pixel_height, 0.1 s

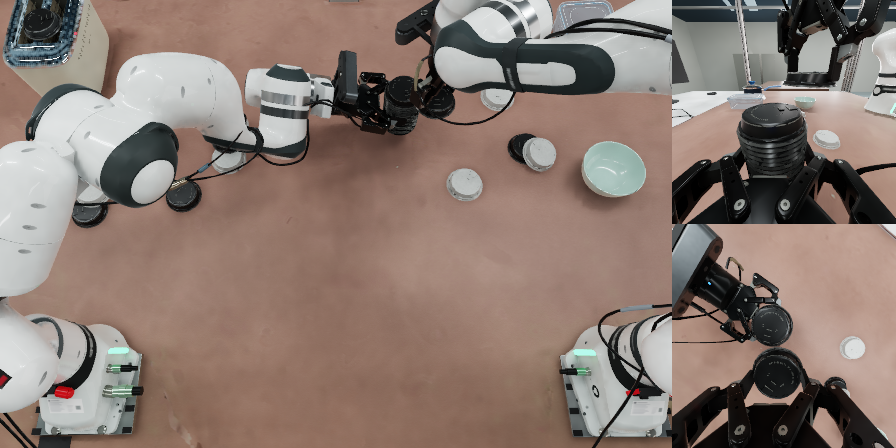R 195 834 597, 0 100 1, 79 -1 62, 76. L 145 931 648, 97 22 1, 1 0 -100, 84. Camera 1034, -1 93 36, 100 1 0

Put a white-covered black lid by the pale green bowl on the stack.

R421090197498503500460 L404106102500500500489
